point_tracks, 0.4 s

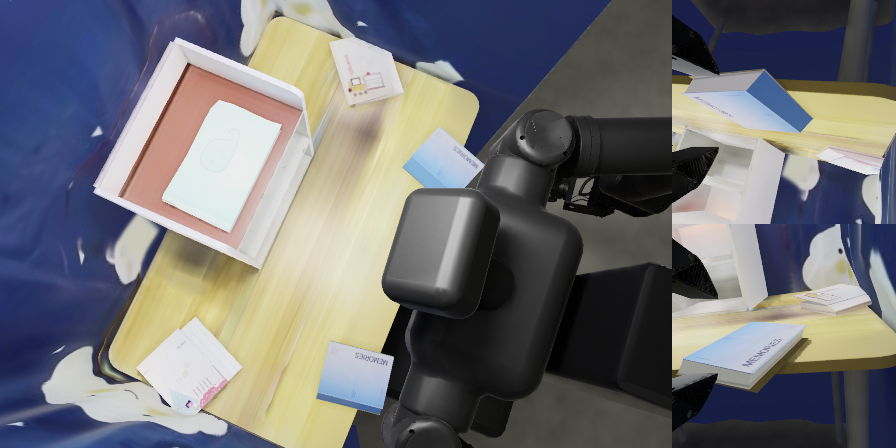R 377 -119 1260, -89 -23 41, 30 38 87, 69. L 146 429 1160, -73 -54 43, -37 -22 -90, 67. Camera 1287, 0 -18 -98
0: (543.7, 184.4, 1.211)
1: (491.0, 165.8, 1.221)
2: (492.4, 182.9, 1.299)
10: (445.6, 455.6, 1.109)
11: (396.3, 418.8, 1.121)
12: (406.4, 414.3, 1.200)

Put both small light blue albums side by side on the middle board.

0: (537.1, 192.9, 1.255)
1: (490.2, 171.1, 1.244)
2: (485.8, 184.7, 1.327)
10: (440.9, 449.0, 1.154)
11: (397.0, 413.3, 1.146)
12: (400.2, 408.3, 1.230)
